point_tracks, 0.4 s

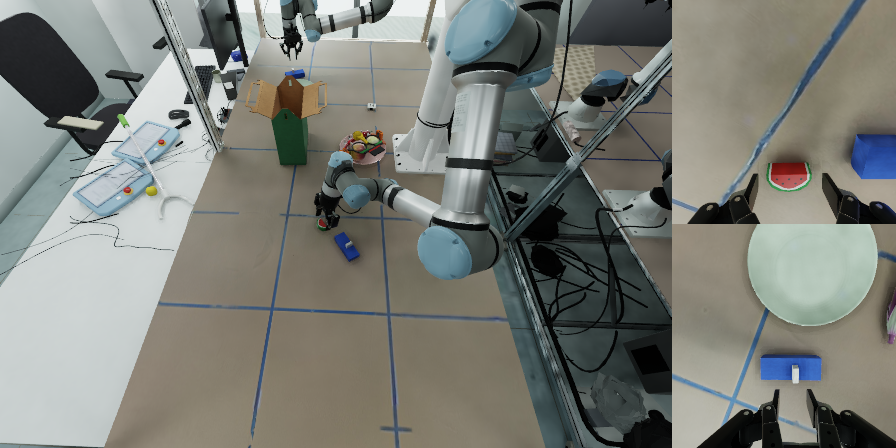R -258 -994 1750, -2 53 85, -94 27 -19, 37. L -52 -8 1179, -22 65 73, 50 72 -49, 79. Camera 996, 1 -56 -83
0: (290.6, 36.5, 1.648)
1: (297.5, 57.2, 1.756)
2: (288.2, 58.7, 1.745)
10: (329.0, 201.1, 1.092)
11: (329.1, 231.0, 1.155)
12: (317.3, 213.5, 1.203)

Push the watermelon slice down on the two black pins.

0: (290.6, 36.5, 1.648)
1: (297.4, 57.2, 1.756)
2: (288.2, 58.7, 1.745)
10: (328.6, 202.9, 1.101)
11: (326.2, 228.9, 1.174)
12: (319.2, 218.5, 1.203)
